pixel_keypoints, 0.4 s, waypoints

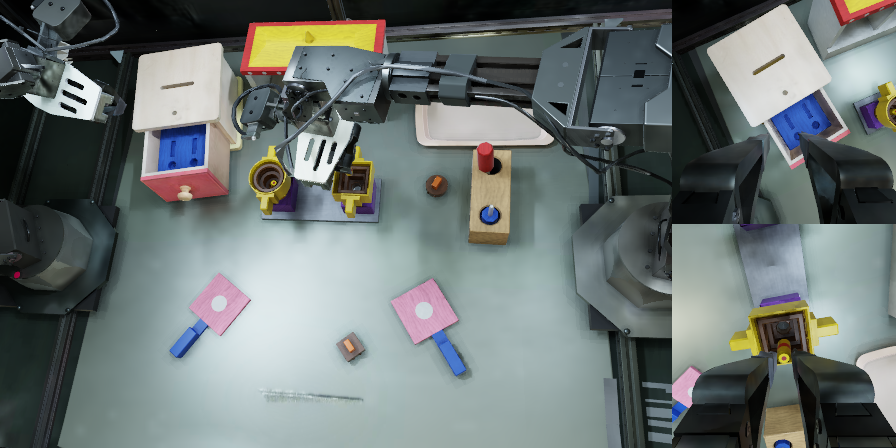R 15 -84 801, 19 33 92, 28 -92 28, 10. L -317 -171 801, 37 -6 93, 86 40 -32, 24. Camera 854, -18 -34 -92

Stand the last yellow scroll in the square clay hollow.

R494349502511421503514403499 L206299500289328500267311500
